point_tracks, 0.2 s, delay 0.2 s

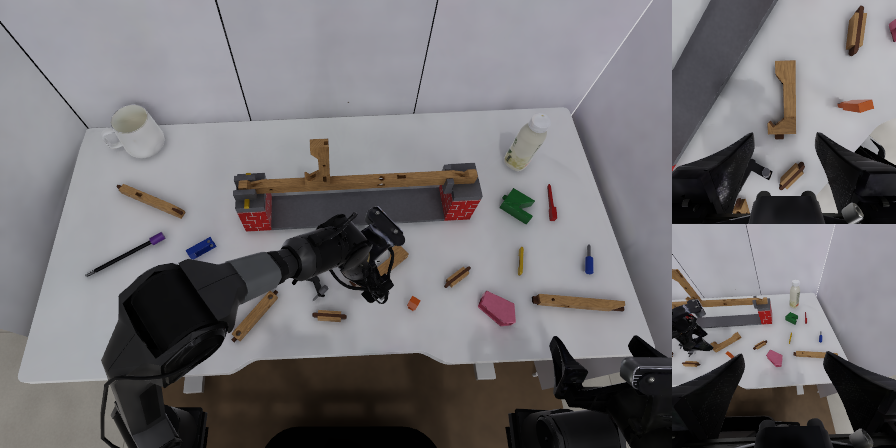R 346 164 565, -1 -55 84, 100 0 1, 100. L 50 92 808, 18 31 93, 63 70 -35, 77. Camera 834, -2 -44 -90
0: (656.0, 435.4, 0.465)
1: (553.1, 348.2, 0.565)
2: (643.4, 347.7, 0.566)
10: (353.4, 257.6, 0.696)
11: (379.5, 292.0, 0.791)
12: (346.0, 254.0, 0.825)

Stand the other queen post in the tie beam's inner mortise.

0: (656.0, 435.4, 0.465)
1: (553.2, 348.2, 0.565)
2: (643.5, 347.6, 0.566)
10: (350.8, 258.5, 0.703)
11: (375.2, 294.1, 0.798)
12: (341.4, 256.6, 0.832)
